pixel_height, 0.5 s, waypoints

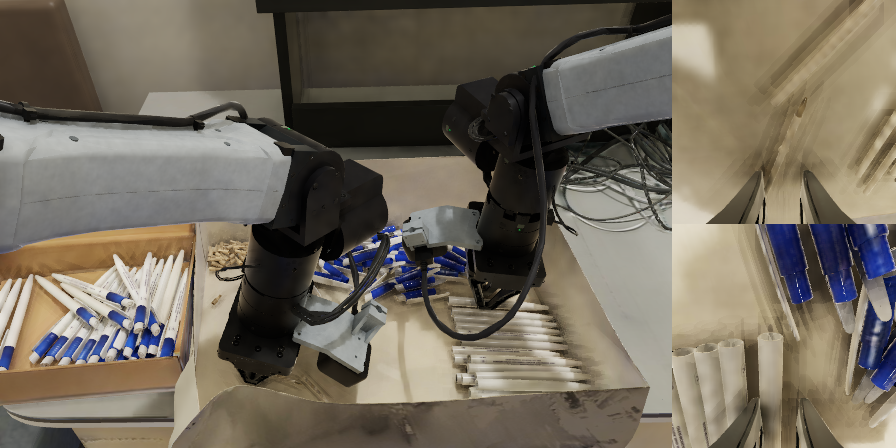R 146 482 411, -9 100 1, 9 0 100, 19. L -95 483 328, -25 97 3, -15 -1 -99, 20. Camera 492, -2 67 74, 100 3 0

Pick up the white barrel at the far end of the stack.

R485297006499500499499 L259365007500500499499
